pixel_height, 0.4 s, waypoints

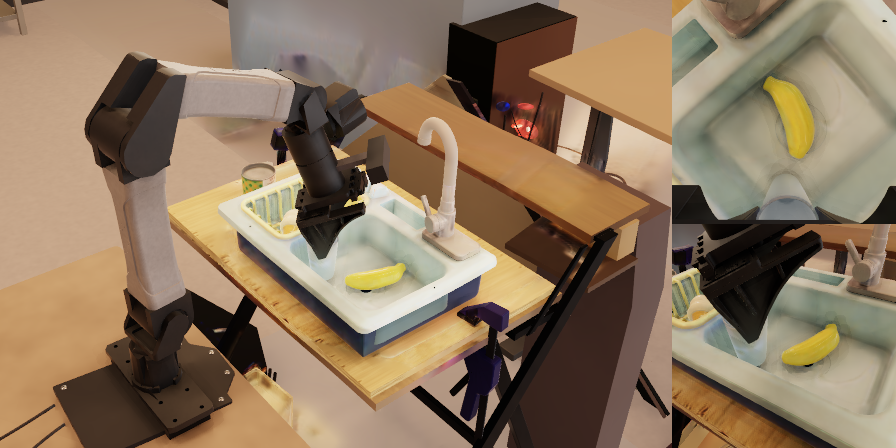R -22 733 1036, 35 93 -3, -7 -1 -100, 45. Camera 826, 0 56 83, 100 0 0

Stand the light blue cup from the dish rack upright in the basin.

R323245090499501500455
